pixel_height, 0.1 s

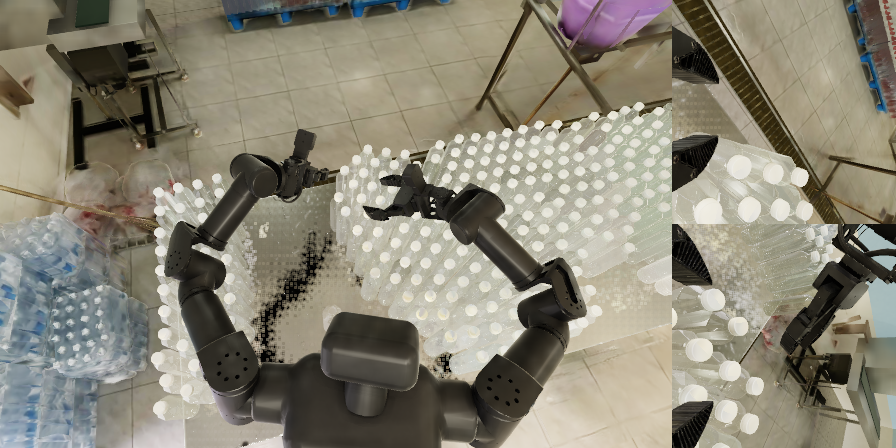R 112 926 579, -75 49 43, 50 0 87, 105. L -56 940 685, 27 71 65, 92 1 -39, 50. Camera 1196, 1 89 46, 100 -1 0

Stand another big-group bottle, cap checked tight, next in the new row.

R370195271500500500499 L327169257500501499499
